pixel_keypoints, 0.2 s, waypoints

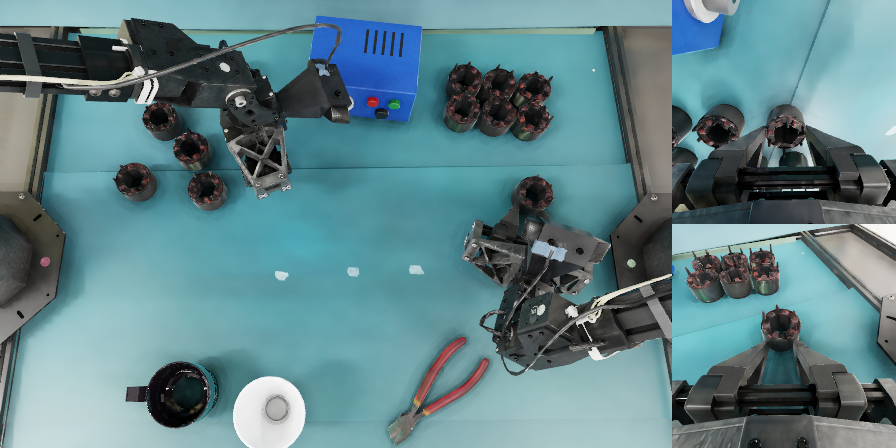R 263 -13 688, 29 -72 64, 95 31 -9, 29. L -101 -87 698, 1 27 96, 34 90 -26, 46. Camera 677, 0 -28 -96

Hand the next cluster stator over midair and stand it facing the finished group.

R701513532690413526720427526 L408325443430412457421374448
